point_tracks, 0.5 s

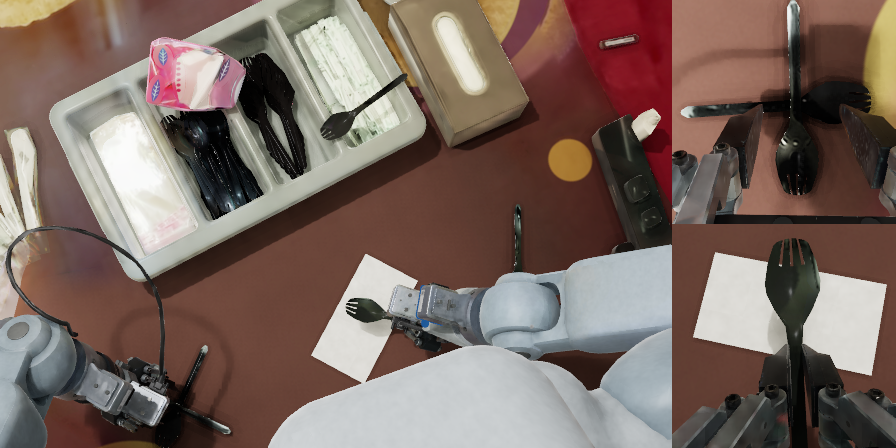R 90 138 1374, -43 9 90, 22 -95 21, 9. L -248 266 1366, 38 36 85, -44 88 -18, 50. Camera 1449, 0 -21 -98
0: (440.5, 317.6, 1.267)
1: (394.8, 327.3, 1.371)
2: (398.9, 308.2, 1.377)
10: (118.9, 388.5, 1.264)
11: (155.2, 428.0, 1.360)
12: (177.8, 384.1, 1.372)

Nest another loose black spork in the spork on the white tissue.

0: (438.3, 324.2, 1.298)
1: (395.2, 330.3, 1.404)
2: (397.9, 317.3, 1.408)
10: (118.6, 388.7, 1.264)
11: (155.0, 428.1, 1.360)
12: (177.4, 384.2, 1.372)
